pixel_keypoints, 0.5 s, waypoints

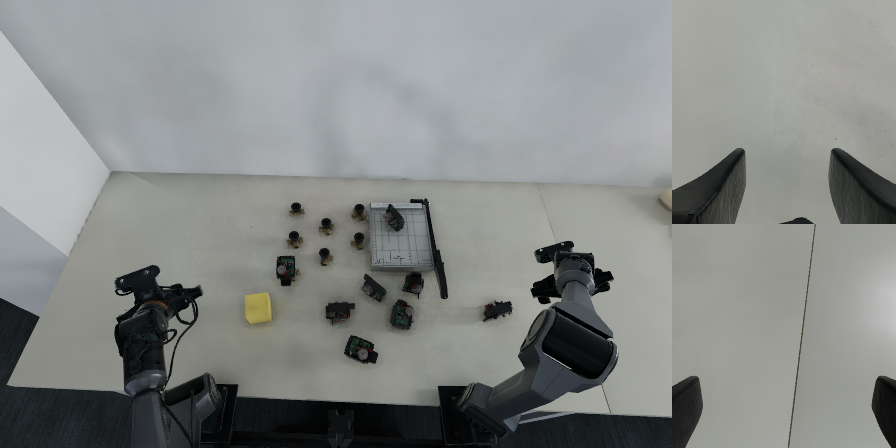R 569 164 892, 47 37 80, 88 -30 -38, 95. L -375 159 810, -26 -8 96, 92 -34 22, 45. Camera 937, 0 -54 -84

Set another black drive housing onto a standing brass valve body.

R687557526651606490697588547 L321631500348597501316616499
